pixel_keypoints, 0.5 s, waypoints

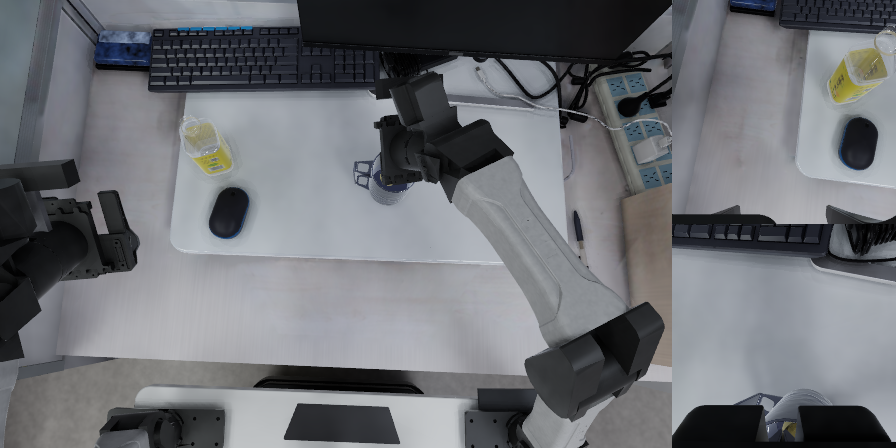R 83 -83 720, -29 -19 94, 95 -16 26, 0. L -317 30 595, -5 -37 93, 100 -8 2, 74. Camera 807, 0 -20 -98

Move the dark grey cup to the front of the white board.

R582436500539429497558424503 L226599500305528500241537500
